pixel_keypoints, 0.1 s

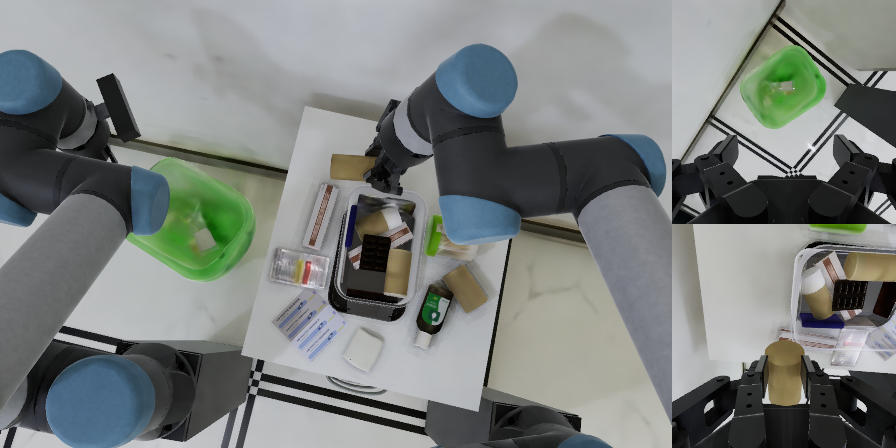R 56 -88 859, -31 20 93, -9 97 -23, 29. L -359 -106 956, 0 20 98, 40 90 -18, 85. Camera 1003, 0 -19 -98

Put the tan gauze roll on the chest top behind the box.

R545344617518365601516404604 L247363500
